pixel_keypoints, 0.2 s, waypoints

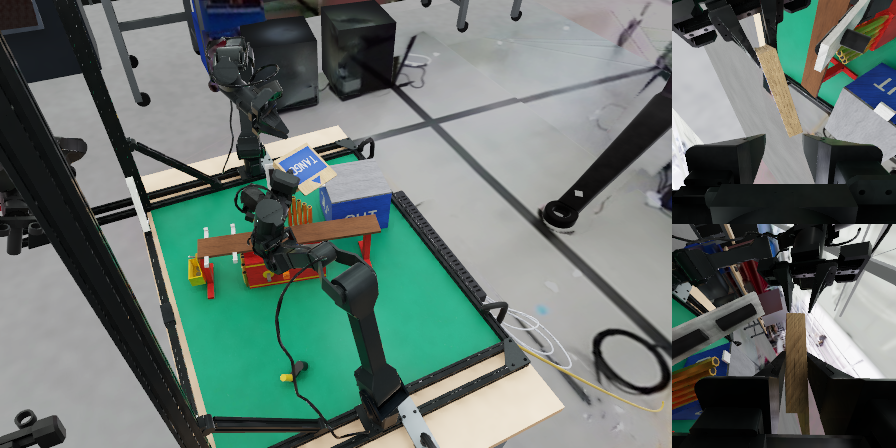R -113 -116 1161, 25 -81 54, 26 -48 -84, 20. L -131 -228 1199, 75 66 3, -17 15 98, 36. Camera 1052, 0 -70 -71

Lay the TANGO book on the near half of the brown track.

R429512488433450477433444491 L413313512448368510443361503
